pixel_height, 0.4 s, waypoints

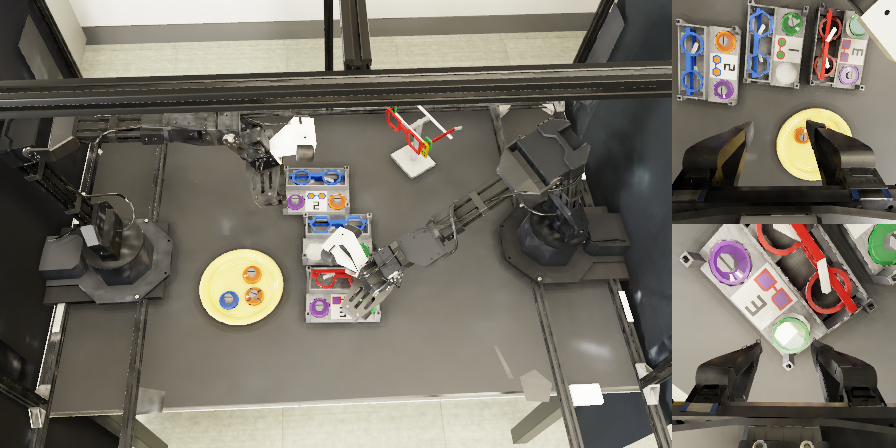R 63 1118 495, -14 98 11, 63 0 77, 50. L -100 941 641, 33 94 3, 11 -1 -99, 51. Camera 1175, 0 86 52, 100 0 0

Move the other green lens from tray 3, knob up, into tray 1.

R367301054500500500502 L282192235500500500501
